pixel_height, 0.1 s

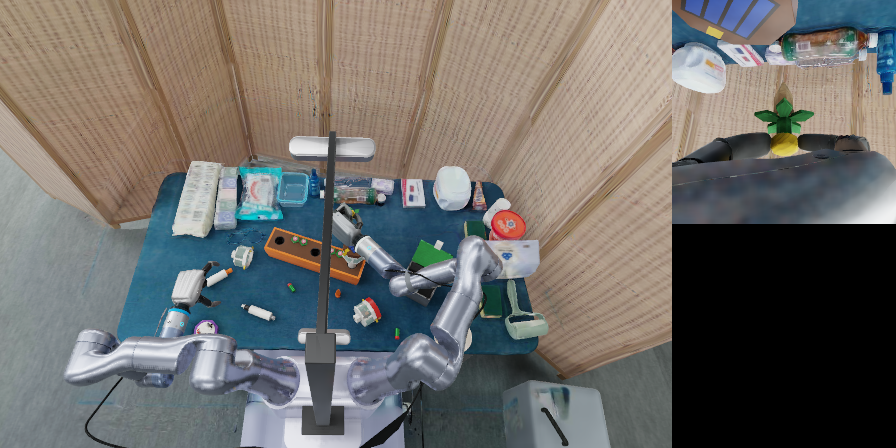R 74 1049 674, 34 54 77, -93 10 34, 21, tips -11 101 115, -23 127 134, -28 82 85, -45 82 78, -63 85 73. L -335 1153 480, 60 72 34, -10 -36 93, 103, tips 0 65 143, 9 159 147, 16 84 79, 34 89 74, 51 88 66. Camera 1331, 2 85 52, 100 -3 0

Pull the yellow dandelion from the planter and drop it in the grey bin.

R365209308515501488479t500500500 L216284177500500500499
